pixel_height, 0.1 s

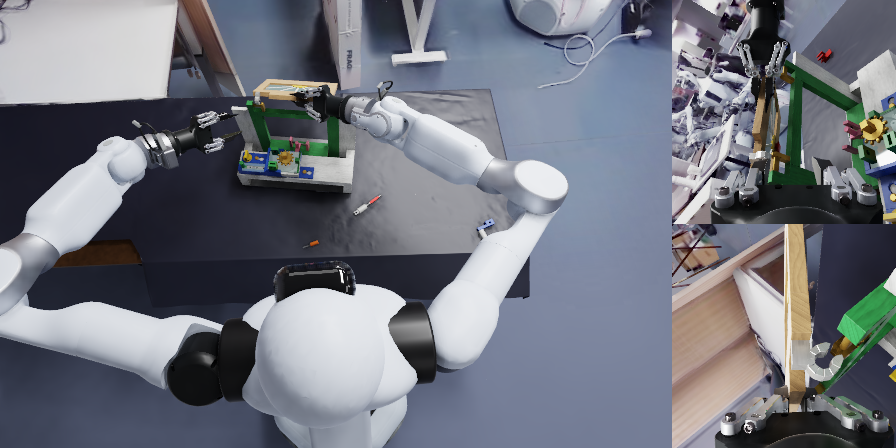R -129 883 676, -83 32 46, -6 77 -64, 12. L -269 880 592, 71 40 57, 3 80 -60, 45. Camera 1167, -1 94 34, 100 1 0

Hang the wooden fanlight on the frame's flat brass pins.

R292098281500500500488 L237124287500500500501
